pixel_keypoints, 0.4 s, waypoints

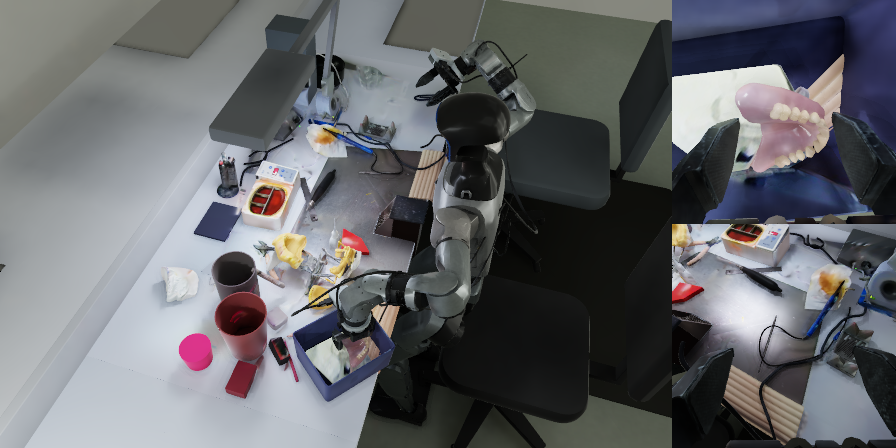R 239 -353 1480, -78 53 34, -20 -72 67, 82. L 38 257 1198, -1 62 78, 92 -31 25, 62. Camera 1125, 0 -65 -76

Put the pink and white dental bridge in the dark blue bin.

R625265500 L518634498535664499498685497
